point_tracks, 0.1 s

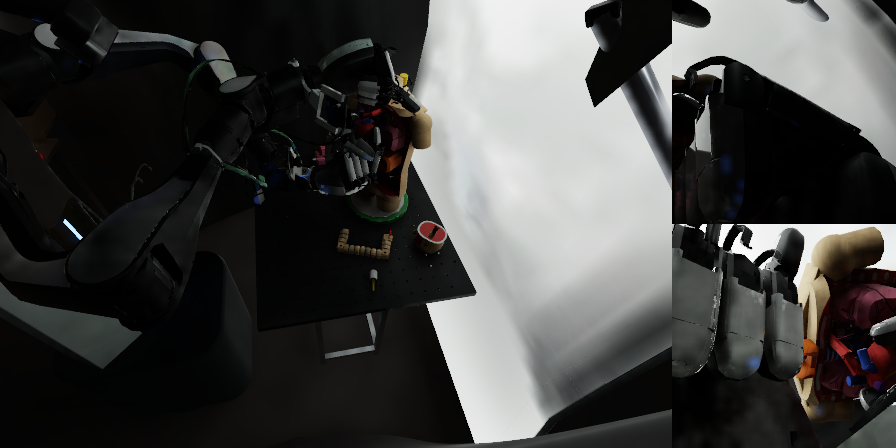R 91 -158 553, 53 52 67, -66 75 -6, 86, tips 45 137 77, 52 24 83, 28 80 14, 41 79 -2, 54 79 -14. L 52 -185 653, 62 -78 -3, 69 57 -45, 36, tips 38 -105 75, 39 -42 77, 23 -73 15, 37 -72 0, 52 -72 -12. Camera 630, -2 -65 -76
0: (355.6, 64.8, 0.474)
1: (413.4, 102.7, 0.556)
2: (370.5, 150.5, 0.551)
3: (0.045, 0.137, 0.077)
4: (0.052, 0.024, 0.083)
5: (0.028, 0.080, 0.014)
6: (0.041, 0.079, -0.002)
7: (0.054, 0.079, -0.014)
10: (324.1, 176.8, 0.657)
11: (373.9, 134.2, 0.640)
12: (352.5, 121.2, 0.666)
13: (0.038, -0.105, 0.075)
14: (0.039, -0.042, 0.077)
15: (0.023, -0.073, 0.015)
16: (0.037, -0.072, 0.000)
17: (0.052, -0.072, -0.012)

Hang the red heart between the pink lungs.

0: (355.6, 64.8, 0.474)
1: (414.4, 101.5, 0.557)
2: (369.5, 151.7, 0.550)
4: (0.052, 0.025, 0.083)
10: (327.0, 175.2, 0.660)
11: (373.0, 130.3, 0.646)
12: (358.0, 121.4, 0.664)
17: (0.053, -0.072, -0.012)
